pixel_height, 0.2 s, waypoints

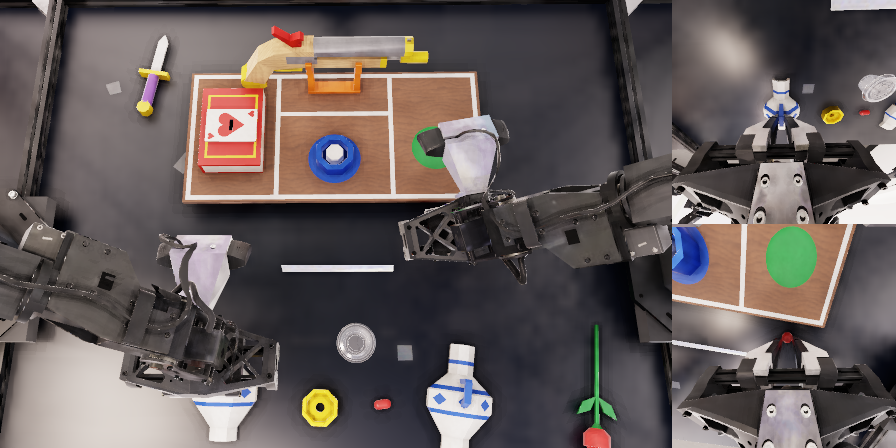R 145 673 184, -6 97 25, 98 1 19, 17. L -140 639 -2, 0 98 -18, 100 0 -2, 8. Camera 693, -1 96 27, 100 1 0

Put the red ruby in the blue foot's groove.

R450221048500499500485 L218377054500500500492
